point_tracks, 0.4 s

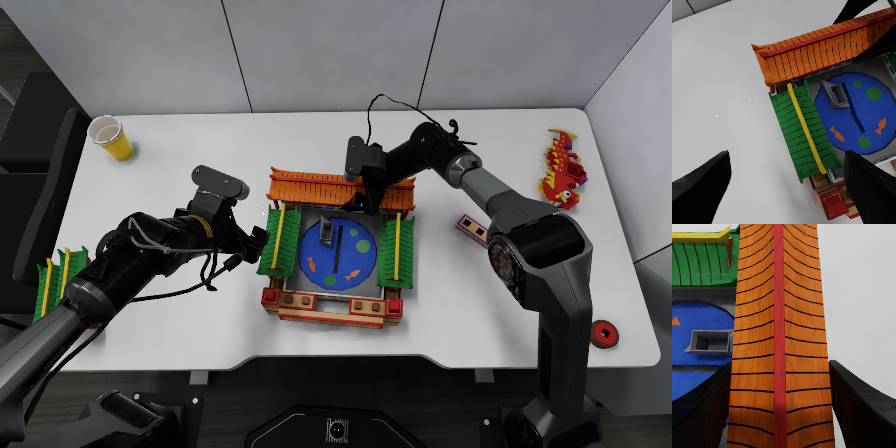R 27 -66 864, -60 28 75, 9 -91 41, 66. L -157 6 714, 25 -8 97, 90 38 -20, 85. Camera 852, -2 -42 -91
0: (391.6, 168.1, 0.774)
1: (347.8, 210.4, 0.846)
2: (351.2, 172.3, 0.881)
10: (200.0, 234.7, 0.599)
11: (268.2, 239.8, 0.704)
12: (213.1, 215.4, 0.725)

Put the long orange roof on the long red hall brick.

0: (391.1, 172.5, 0.787)
1: (349.0, 204.6, 0.868)
2: (350.7, 184.7, 0.887)
10: (200.0, 234.7, 0.599)
11: (268.4, 239.8, 0.704)
12: (213.0, 215.3, 0.725)
